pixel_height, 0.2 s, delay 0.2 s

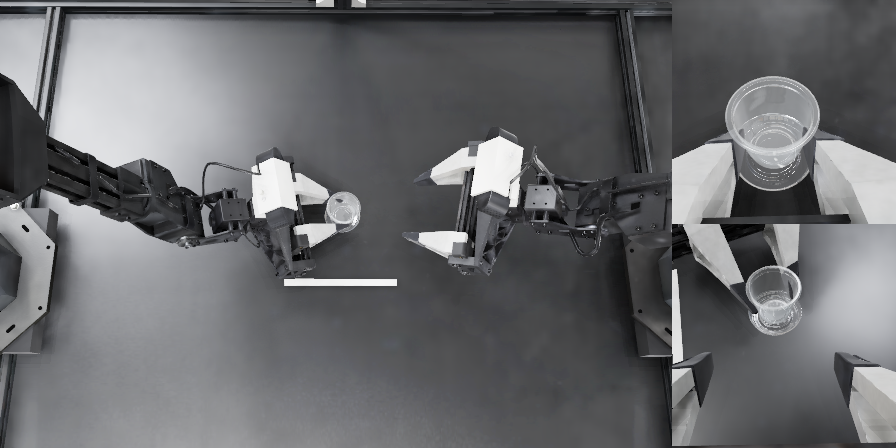R 104 723 228, -84 51 18, 21 -1 98, 65. L 0 792 244, 87 45 19, 21 0 -98, 31. Camera 812, 0 96 28, 100 0 0

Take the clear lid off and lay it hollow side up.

R420210089500500500501 L335215020500501501523
